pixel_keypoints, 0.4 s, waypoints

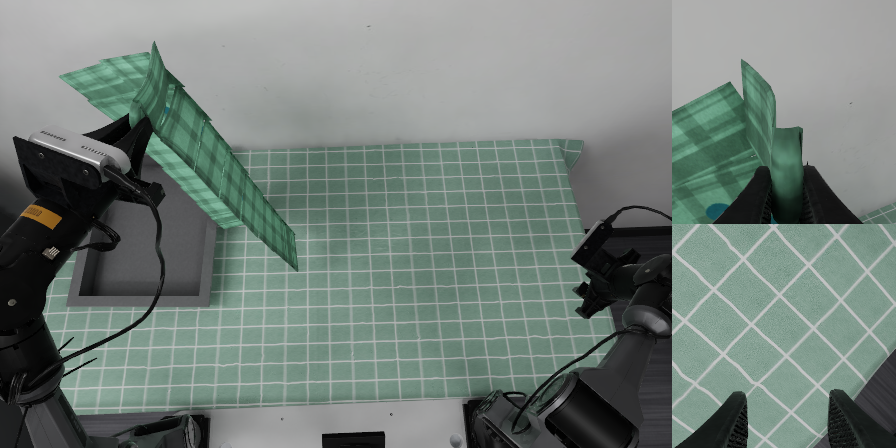R 467 111 901, 1 13 99, 67 -74 10, 36. L -224 -108 542, 36 -78 50, 93 34 -14, 11. Camera 1046, 0 -38 -93

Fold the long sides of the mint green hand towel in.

R786587500741603500757573500 L187484473253350474237345469
